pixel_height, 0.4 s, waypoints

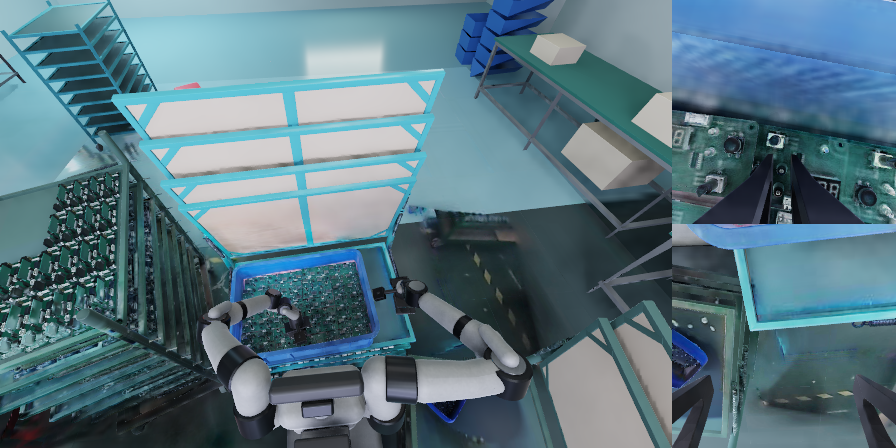R 227 1006 408, 2 100 3, -7 -3 100, 89. L -163 1199 313, 17 83 -54, -95 -2 -32, 11. Camera 1218, -1 79 62, 100 2 0

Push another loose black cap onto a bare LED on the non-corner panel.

R400301212500500500499 L296338055503495501499
